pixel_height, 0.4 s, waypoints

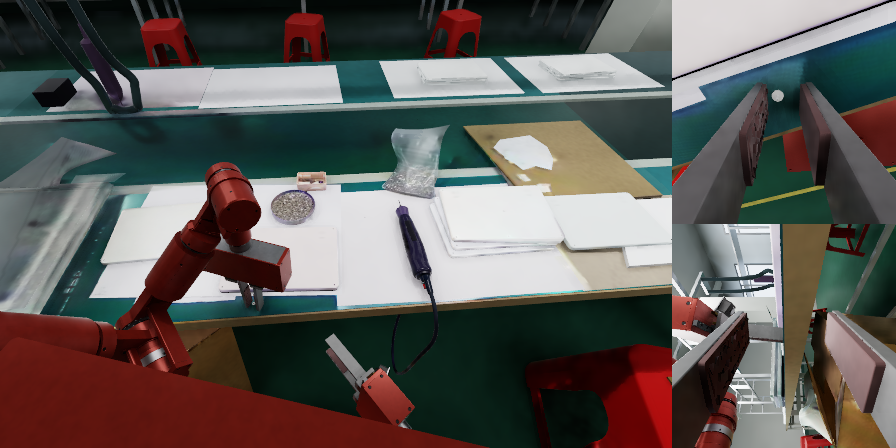R -3 617 228, -63 0 78, 0 100 0, 46. L -167 599 316, -3 99 -11, 96 0 -29, 18. Base. Head 11 49. Camera 612, 0 75 66, 100 0 0

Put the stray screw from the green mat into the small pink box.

R334348000500500500499 L253303013500499500482 B500500500
